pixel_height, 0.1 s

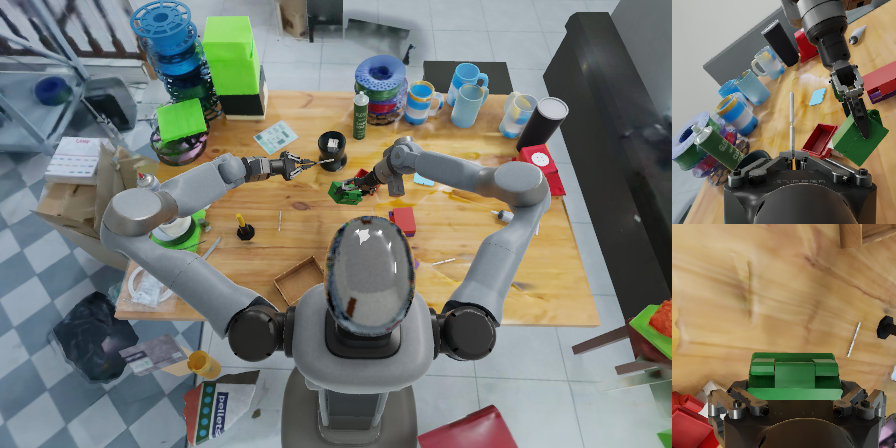R 24 1135 738, -61 79 8, -78 -57 -27, 94. L -81 1026 793, 79 43 43, 14 56 -82, 5. Camera 1229, -1 88 48, 100 1 0

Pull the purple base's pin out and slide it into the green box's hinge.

R351193105482526500459 L318157212528515520495
